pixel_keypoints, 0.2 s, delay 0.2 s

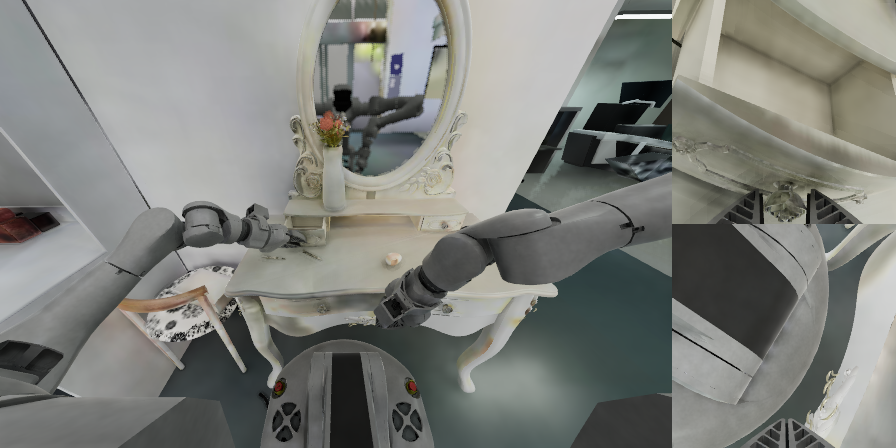R 123 271 533, -24 68 69, -51 -69 51, 0. L -129 66 703, 47 20 86, 81 -48 -33, 24. Base. Camera 478, -1 -84 -55

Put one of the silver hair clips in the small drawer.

R565621500 L441520499471521495458532503 B500500500
